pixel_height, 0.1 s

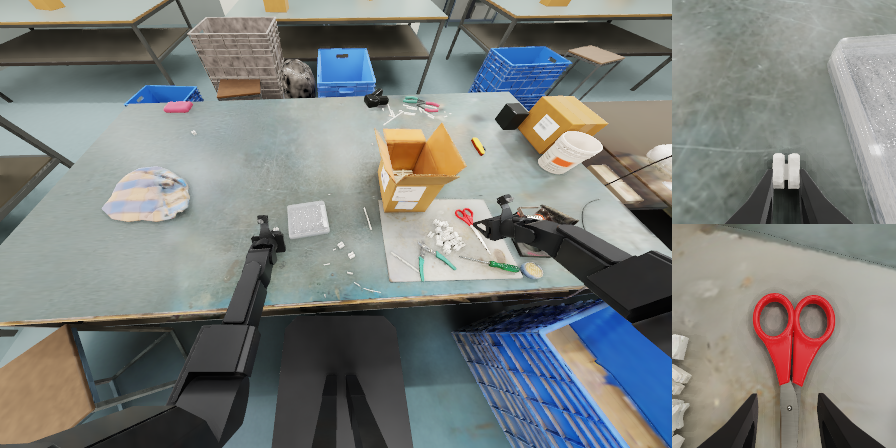R 524 590 343, -17 77 61, 96 0 27, 36. L -228 622 324, -6 58 81, 100 0 8, 15. Base. Camera 637, 0 86 50, 100 0 0

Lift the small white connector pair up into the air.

R481224047500500500502 L275233015500500500489 B500500500
